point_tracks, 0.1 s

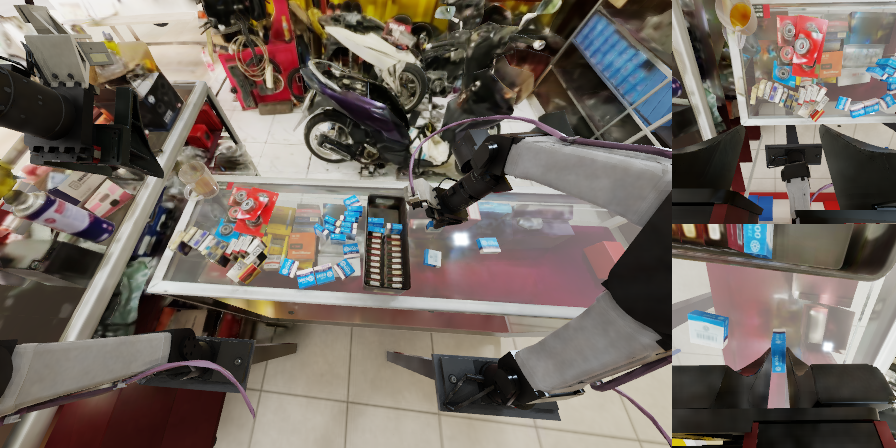R 264 -3 574, -35 46 82, -1 -87 49, 15. L -328 -90 342, 7 1 100, 100 5 -7, 87. Camera 550, -2 -48 -88
0: (474.7, 197.8, 0.476)
1: (436.8, 228.9, 0.565)
2: (433.7, 217.3, 0.583)
10: (10.6, 135.8, 0.223)
11: (161.3, 168.3, 0.339)
12: (98.6, 166.2, 0.346)

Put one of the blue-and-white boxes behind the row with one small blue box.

0: (480.7, 191.2, 0.456)
1: (439.7, 222.0, 0.549)
2: (437.8, 215.3, 0.558)
10: (10.4, 135.7, 0.222)
11: (161.2, 168.2, 0.338)
12: (98.5, 166.0, 0.346)
